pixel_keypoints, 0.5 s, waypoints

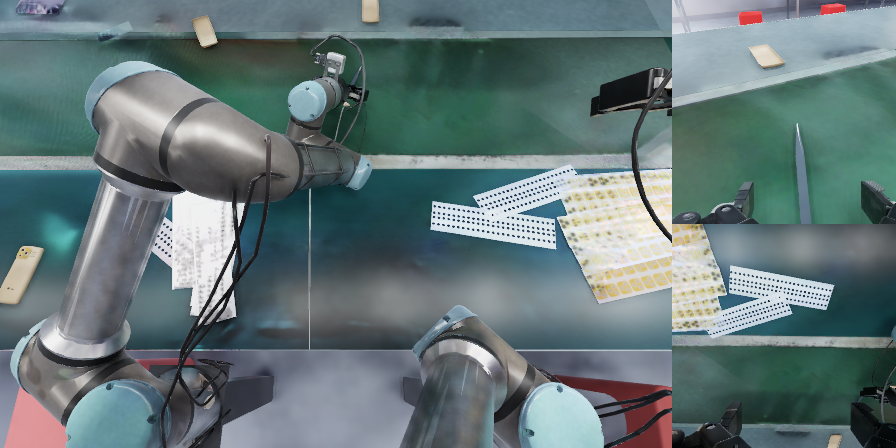R 360 -142 413, 2 -12 99, -100 0 2, 88. L 33 -394 967, 32 -45 83, 92 36 -16, 87. Camera 769, -1 -39 -92

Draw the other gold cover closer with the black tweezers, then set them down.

L498296484529297486494280486
